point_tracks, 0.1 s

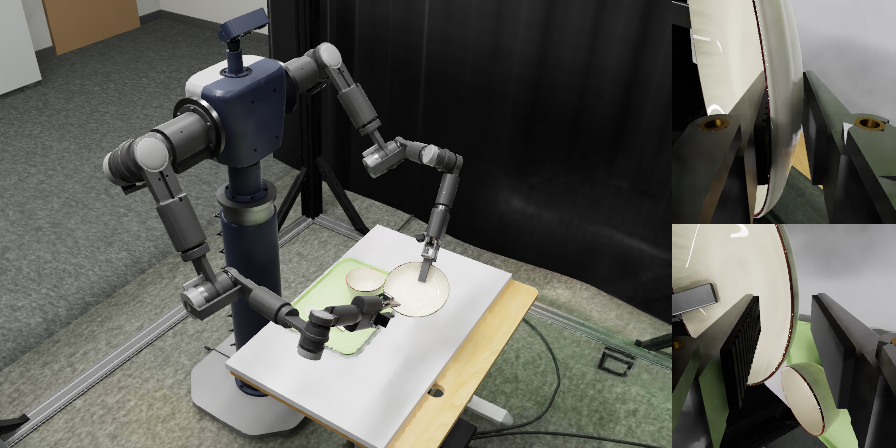R 148 226 1752, 54 5 84, -42 88 21, 28. L 245 149 1854, -28 95 -10, 28 18 94, 13. Camera 1325, 0 -83 -56
0: (369.4, 312.1, 1.651)
1: (396.0, 301.6, 1.747)
2: (388.1, 317.2, 1.757)
10: (434.9, 236.3, 1.866)
11: (424.4, 277.9, 1.870)
12: (422.5, 276.6, 1.838)

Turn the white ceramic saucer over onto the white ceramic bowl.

0: (357.3, 319.6, 1.608)
1: (385.7, 308.3, 1.703)
2: (377.1, 324.8, 1.714)
10: (434.9, 236.3, 1.866)
11: (424.0, 277.6, 1.863)
12: (422.9, 276.8, 1.844)
